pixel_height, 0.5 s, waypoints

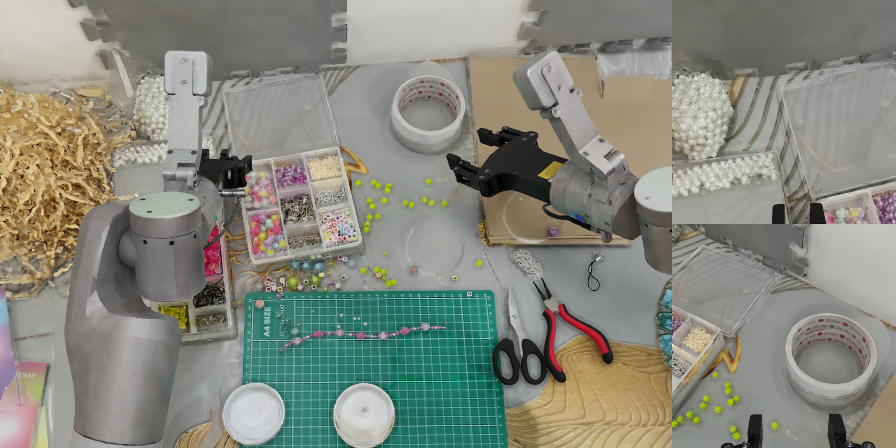R 159 746 420, -56 57 61, 75 2 67, 44. L -144 775 425, 0 69 72, 100 0 -1, 16. Camera 859, 0 92 40, 100 0 0

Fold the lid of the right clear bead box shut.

R366113084496445509499 L229117044486492499499
